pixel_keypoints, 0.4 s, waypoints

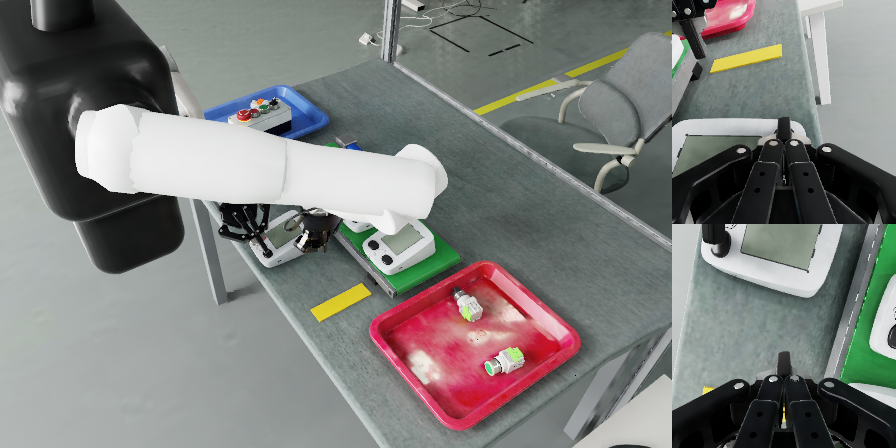R -27 45 1096, -1 53 85, 66 -63 40, 0. L -149 48 1152, 57 80 -20, -82 53 -20, 0. Camera 870, 0 -72 -69

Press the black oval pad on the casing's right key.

R485484500 L399466491426540492434532492
